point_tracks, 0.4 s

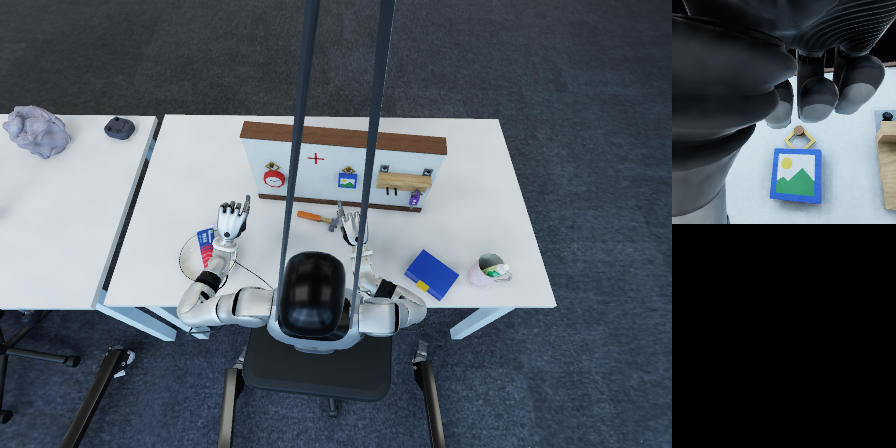R 25 -22 1043, -54 -35 76, -13 -87 -48, 72, tips -33 52 135, -31 142 129, -32 75 77, -47 78 73, -57 81 60. L -254 -62 985, 42 -69 59, 25 -54 -81, 34, tips 12 74 133, 10 121 131, 14 81 76, 29 84 75, 42 84 66. Camera 1057, 2 -48 -88
0: (369.0, 231.1, 0.951)
1: (346.2, 229.7, 1.065)
2: (342.6, 203.1, 1.021)
3: (-0.033, 0.052, 0.135)
4: (-0.031, 0.142, 0.129)
5: (-0.032, 0.075, 0.077)
6: (-0.047, 0.078, 0.073)
7: (-0.057, 0.081, 0.060)
10: (221.1, 232.0, 0.915)
11: (247.3, 196.5, 0.964)
12: (246.5, 207.7, 1.007)
13: (0.012, 0.074, 0.133)
14: (0.010, 0.121, 0.131)
15: (0.014, 0.081, 0.076)
16: (0.029, 0.084, 0.075)
17: (0.042, 0.084, 0.066)

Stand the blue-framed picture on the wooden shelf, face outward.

0: (356.7, 226.8, 0.946)
1: (342.3, 227.1, 1.070)
2: (328.1, 203.7, 1.022)
3: (-0.033, 0.053, 0.135)
10: (221.1, 232.0, 0.915)
11: (247.2, 196.3, 0.963)
12: (246.5, 207.8, 1.008)
13: (0.013, 0.074, 0.132)
